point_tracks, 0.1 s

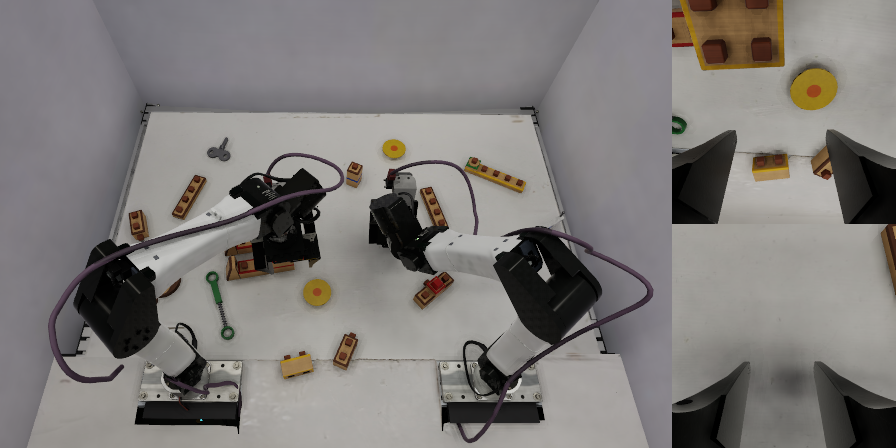R 119 13 1035, -6 -35 94, 100 0 7, 53. L -95 80 909, 0 28 96, 99 -17 5, 77. Camera 965, 1 -49 -87
0: (396.5, 250.0, 0.923)
1: (371.4, 229.5, 1.033)
2: (402.1, 229.4, 1.037)
10: (282.7, 250.3, 0.794)
11: (312.8, 259.0, 0.911)
12: (266.3, 267.0, 0.907)

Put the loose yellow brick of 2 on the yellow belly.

0: (409.0, 239.4, 0.918)
1: (382.7, 221.9, 1.030)
2: (413.7, 219.5, 1.032)
10: (282.3, 263.9, 0.780)
11: (317.3, 277.4, 0.892)
12: (265.5, 287.8, 0.888)
